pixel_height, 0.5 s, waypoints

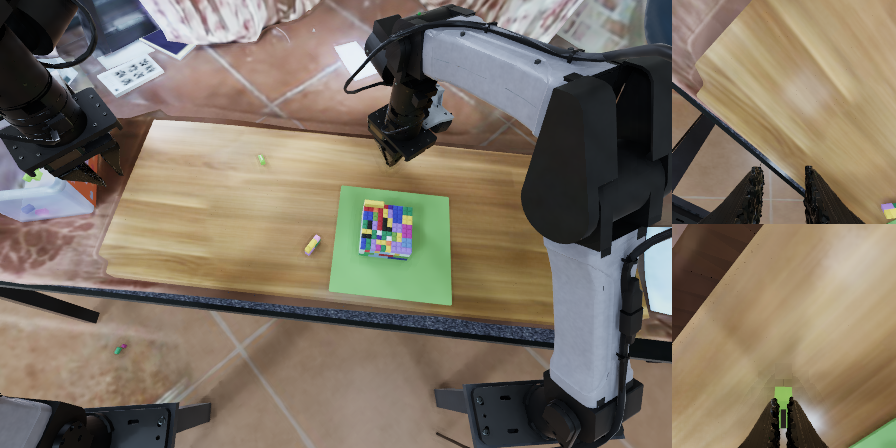R 119 531 370, 1 100 -1, 59 -2 -80, 6. L -284 390 245, -1 100 -1, 75 1 66, 23. Camera 550, 3 91 41, 100 -3 0

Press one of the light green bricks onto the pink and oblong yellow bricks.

R385152107500488500494 L106172161500500500501
